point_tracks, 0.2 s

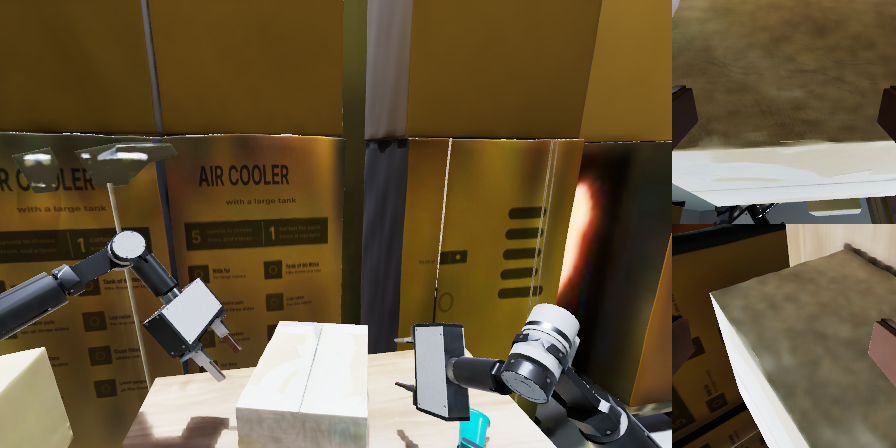R 134 281 653, -34 30 89, -5 94 -34, 74. L -220 275 646, 56 81 19, 8 -28 96, 74. Base. Camera 623, 0 -97 -23
0: (438.4, 367.6, 0.546)
1: (401.0, 337.5, 0.669)
2: (402.0, 387.6, 0.637)
10: (188.6, 315.4, 0.624)
11: (236.0, 345.1, 0.691)
12: (217.0, 377.3, 0.601)
base: (0.000, 0.000, 0.000)

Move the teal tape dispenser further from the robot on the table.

0: (443.1, 354.0, 0.541)
1: (404.4, 325.9, 0.663)
2: (405.5, 375.8, 0.632)
10: (179.2, 308.6, 0.601)
11: (229.3, 339.8, 0.669)
12: (208.4, 372.5, 0.579)
base: (0.000, 0.000, 0.002)
